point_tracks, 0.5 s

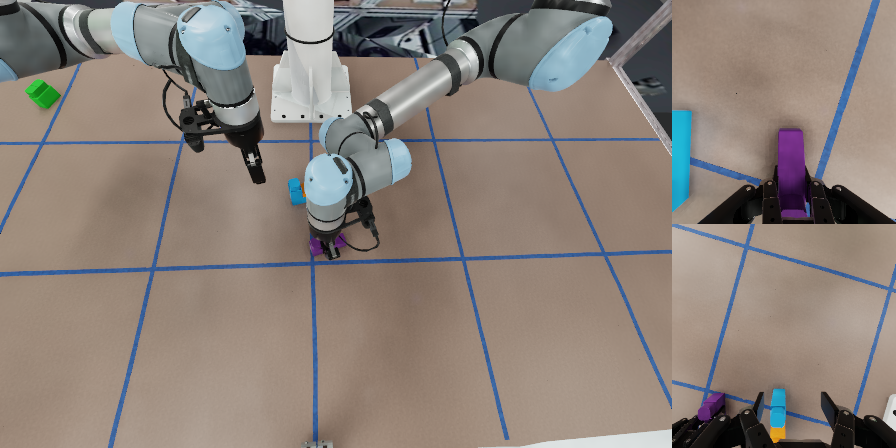R -184 -130 652, -6 40 91, -31 -88 37, 76. L -29 52 723, -5 41 91, 34 86 -37, 32. Camera 703, 5 -41 -91
0: (244.4, 131.7, 0.542)
1: (261.3, 185.0, 0.634)
2: (252.8, 152.0, 0.670)
10: (325.6, 225.3, 0.614)
11: (327.9, 253.3, 0.714)
12: (321.5, 235.5, 0.733)

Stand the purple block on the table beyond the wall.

0: (244.3, 131.8, 0.543)
1: (261.2, 185.2, 0.634)
2: (252.7, 152.1, 0.670)
10: (325.0, 225.5, 0.614)
11: (330.0, 260.7, 0.706)
12: (318.6, 229.1, 0.740)
